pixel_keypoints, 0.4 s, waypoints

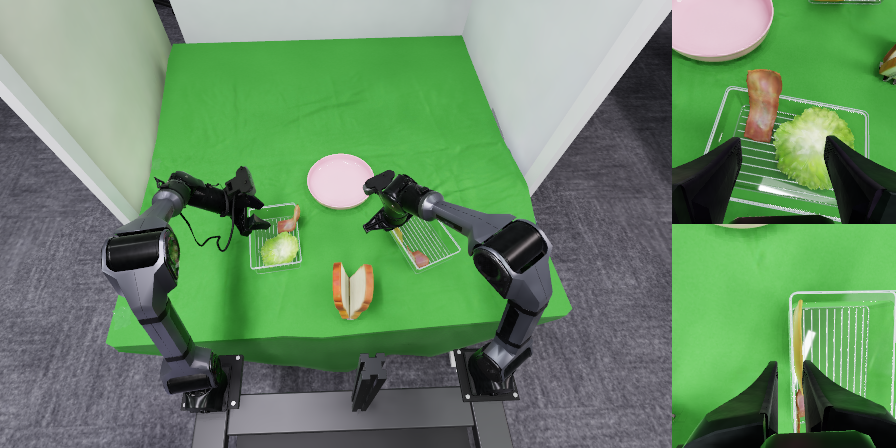R 146 -5 966, 6 26 96, 90 -43 6, 18. L -187 -26 956, 66 22 72, 33 77 -54, 62. Camera 933, -1 -52 -86

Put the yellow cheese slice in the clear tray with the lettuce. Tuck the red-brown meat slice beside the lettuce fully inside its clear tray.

R562476498551501499566489498 L407458554448496545443455542
